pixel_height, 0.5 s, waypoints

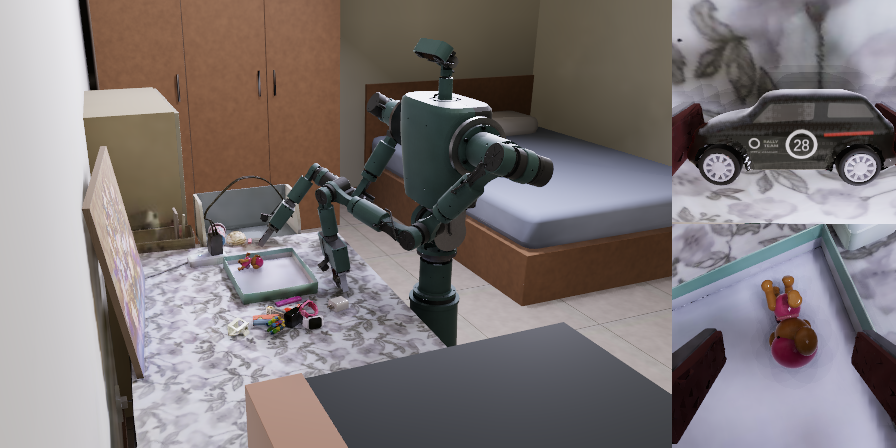R -235 779 1974, -59 77 -23, -6 24 97, 59. L 13 842 1805, 18 98 5, -31 1 95, 75. Camera 872, 0 34 94, 100 0 0

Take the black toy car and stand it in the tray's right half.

R263241094500500500501 L320264089534536544484
